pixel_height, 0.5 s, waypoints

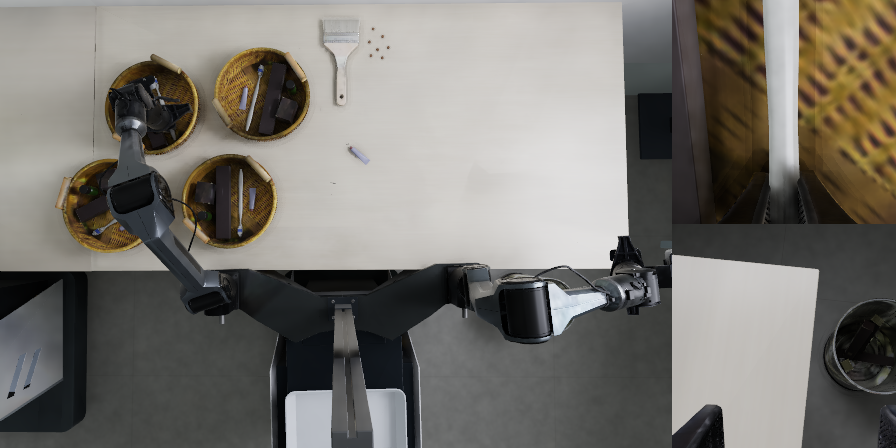R 634 984 -64, 46 88 7, 11 3 -99, 56. L -444 1126 303, -1 100 2, 94 0 35, 10. Camera 1146, -1 100 4, 100 1 0

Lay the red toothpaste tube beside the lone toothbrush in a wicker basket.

R625271162500500500501 L170126020500500500516
